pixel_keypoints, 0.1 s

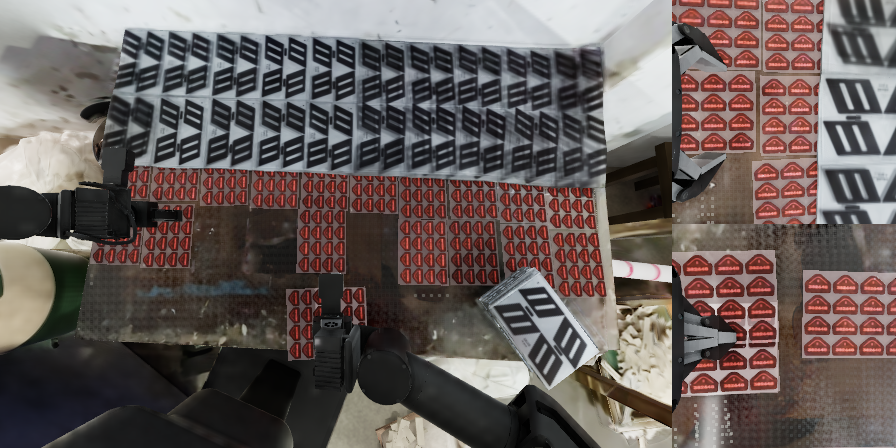R -4 220 703, 2 2 100, 100 -1 -2, 0. L -422 -19 730, 1 1 100, 100 1 -1, 94. Camera 751, 0 -17 -99

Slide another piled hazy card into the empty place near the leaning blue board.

R484666502484640501492640501 L293485500349489500305488500
